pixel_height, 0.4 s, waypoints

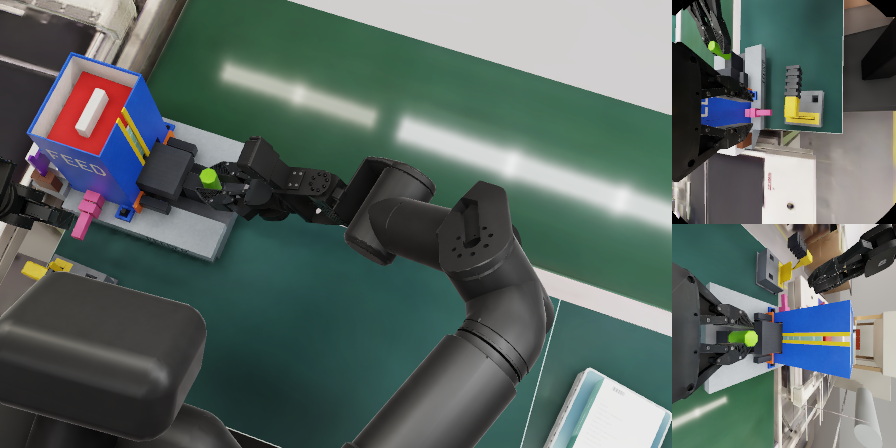R -200 1081 459, -82 50 29, 33 0 94, 26. L -418 1018 378, 7 97 21, -94 0 33, 41. Camera 1200, 0 94 34, 100 0 0

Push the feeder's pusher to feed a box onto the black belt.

R198176120501501499474 L052215182500500500501
